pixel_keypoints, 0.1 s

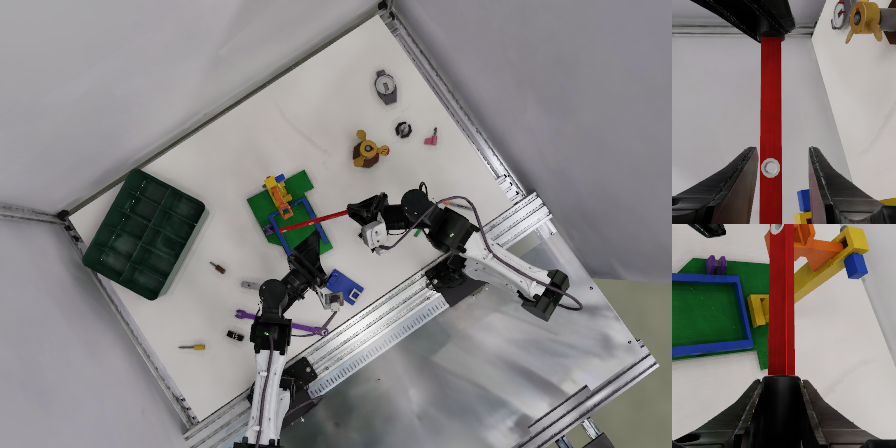R 39 -29 1160, -94 3 34, -19 -88 -44, 20. L -44 37 1146, 67 -68 29, -3 37 93, 27. Camera 1425, 0 -8 -100

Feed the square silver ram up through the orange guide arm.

R576456504528468507526456513 L446578500481529503481518497
